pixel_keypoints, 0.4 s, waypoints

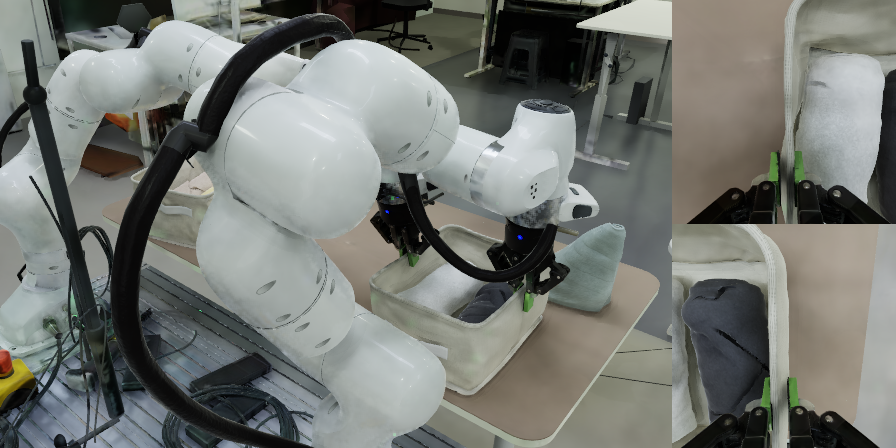R 310 123 1059, 9 83 55, 78 29 -56, 14. L 136 60 1187, 20 71 68, 79 29 -54, 13. Camera 732, 0 -88 -47

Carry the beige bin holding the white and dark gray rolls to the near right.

R692523501665598511706623490 L565479502590558492557540510
